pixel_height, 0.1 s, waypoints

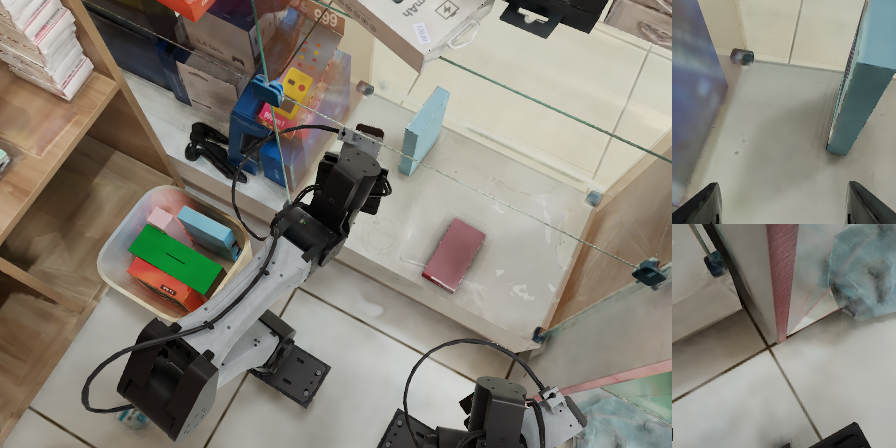R 259 894 36, 50 81 31, 54 -1 -84, 98. L 41 885 437, 26 57 78, 95 0 -31, 53. Camera 1065, 0 94 35, 100 0 0

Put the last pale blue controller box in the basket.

R522425171501500501500 L402137198499533502501
